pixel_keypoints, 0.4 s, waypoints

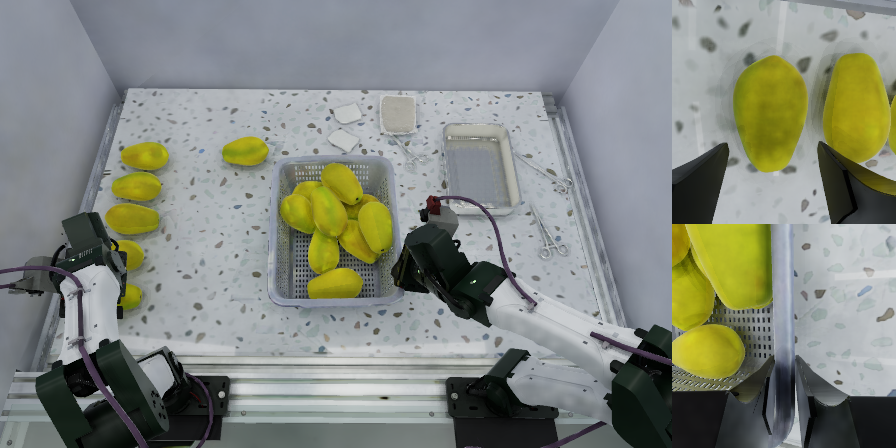R 125 88 941, -26 -23 94, 94 15 30, 14. L -437 128 939, -54 27 80, -5 -96 29, 70. Camera 962, 0 -49 -87

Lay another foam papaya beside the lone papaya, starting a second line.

R591601500559567502569568498 L352525427355510453332579439
